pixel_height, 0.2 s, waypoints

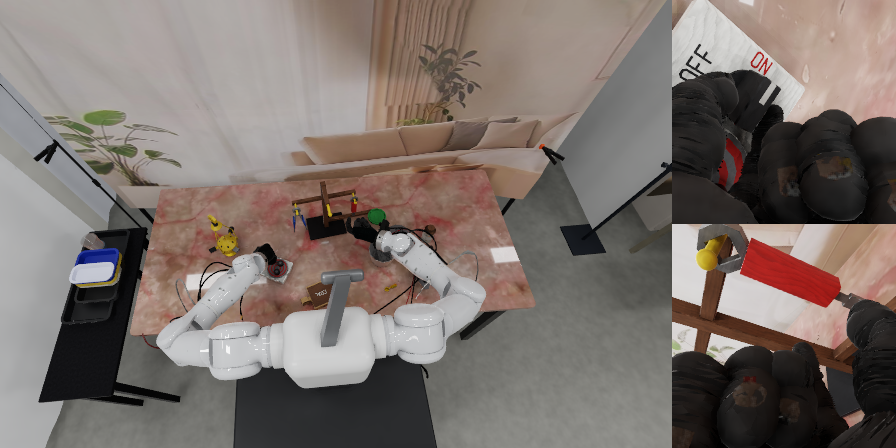R 61 1268 768, -12 45 88, 99 8 10, 38, tips 6 -120 201, 5 -172 200, 8 -122 129, 21 -120 123, 32 -118 111. L -334 1381 629, -29 96 -1, 40 14 91, 27, tips -8 122 189, -8 165 191, -1 122 125, 9 123 120, 18 125 101. Camera 1426, -1 86 51, 100 2 0

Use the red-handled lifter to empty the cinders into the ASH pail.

R355217160508488492502t501499500i501501500m500500500 L263261045499501500503t501501500i501499500
